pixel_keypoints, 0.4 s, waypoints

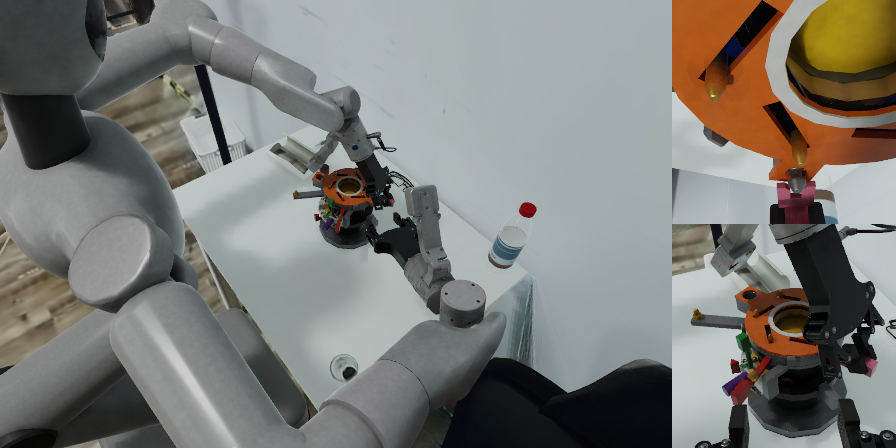R 92 0 779, -32 -50 80, 94 -26 21, 49. L 117 -57 949, 46 68 57, 36 -73 58, 11. Camera 878, 0 -63 -78

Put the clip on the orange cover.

R579555500531507499566492500 L529402501551458497549467504
